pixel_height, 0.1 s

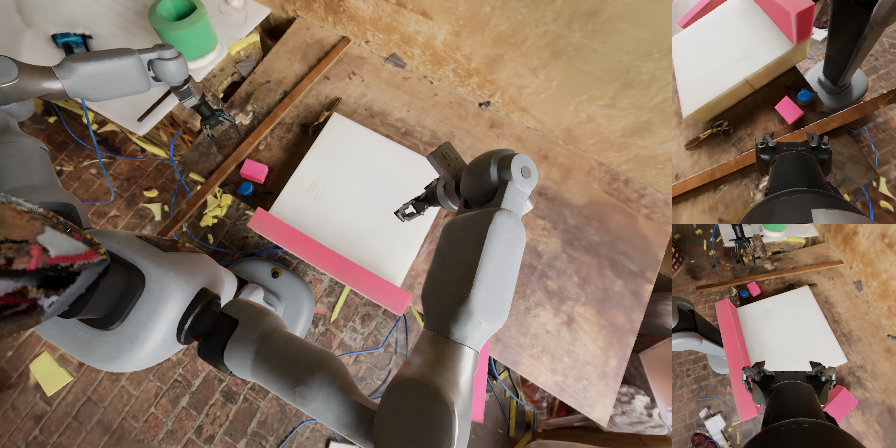R 182 689 243, -20 95 24, 77 0 63, 101. L -385 940 566, 31 92 -24, -86 16 -49, 75. Camera 1072, 0 97 26, 100 0 0

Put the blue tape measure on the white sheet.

R409201383500500500501 L239163101497551511501
